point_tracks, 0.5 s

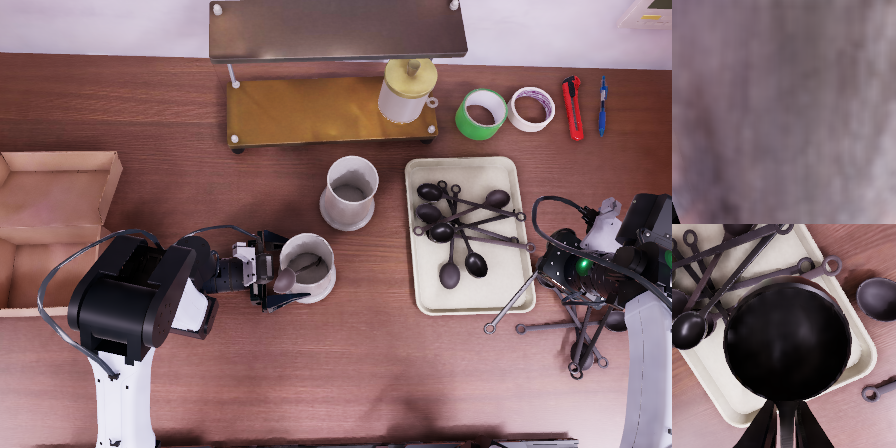R 321 63 732, -14 -1 99, 82 56 12, 11. L -59 79 824, 99 -6 12, 9 95 -28, 84. Camera 864, 5 -29 -96
0: (599.9, 274.0, 0.613)
1: (538.0, 259.6, 0.730)
2: (553.8, 270.9, 0.734)
10: (231.0, 274.8, 0.810)
11: (304.2, 299.8, 0.809)
12: (299.8, 240.5, 0.839)

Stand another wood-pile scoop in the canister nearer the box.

0: (562.0, 280.0, 0.596)
1: (500.6, 257.0, 0.709)
2: (511.5, 261.0, 0.714)
10: (230.9, 274.8, 0.809)
11: (303.8, 295.8, 0.811)
12: (300.0, 244.3, 0.836)
